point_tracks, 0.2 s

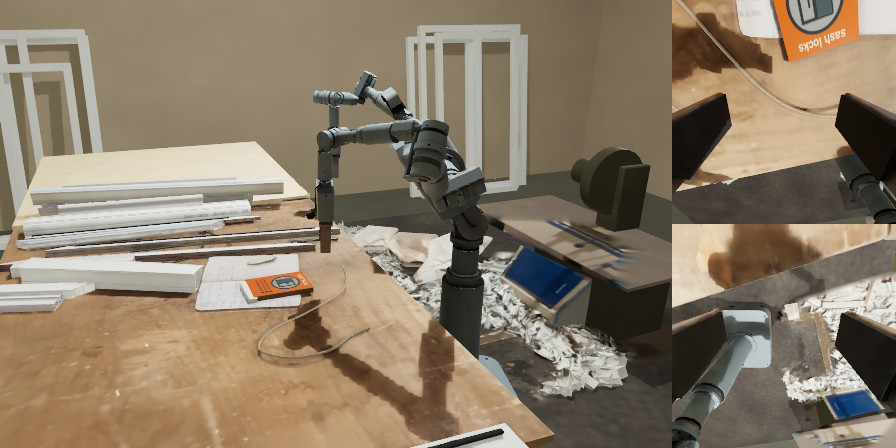R -7 -221 2516, 0 94 34, -6 -34 94, 87. L -33 54 1761, -1 94 35, -6 -35 94, 88. Base. Head 0 31. Camera 830, 0 -94 -34
0: (334.3, 143.6, 2.475)
1: (335.1, 175.0, 2.466)
2: (333.6, 168.5, 2.566)
10: (324.9, 203.7, 1.719)
11: (324.1, 235.6, 1.811)
12: (325.7, 249.3, 1.710)
base: (0.000, 0.000, 0.000)
head: (0.000, 0.545)

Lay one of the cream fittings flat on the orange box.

0: (334.2, 143.6, 2.475)
1: (335.1, 175.0, 2.465)
2: (333.6, 168.4, 2.566)
10: (324.9, 203.7, 1.719)
11: (324.1, 235.7, 1.811)
12: (325.7, 249.3, 1.710)
base: (0.009, -0.003, -0.009)
